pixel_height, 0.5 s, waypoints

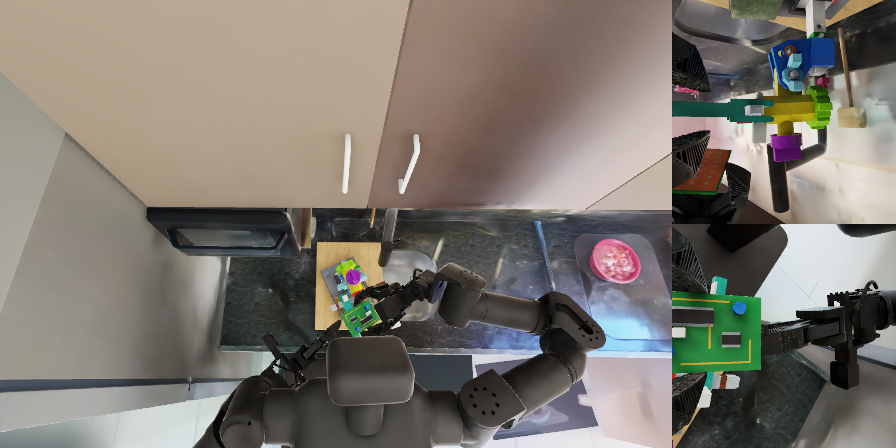R 84 1082 155, -59 78 -21, -51 -15 85, 70. L 23 1136 144, 73 0 68, 4 -100 -4, 37. Camera 1347, 1 92 39, 100 -1 0

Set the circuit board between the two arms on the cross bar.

R369323224486515505458 L340324211500500500498
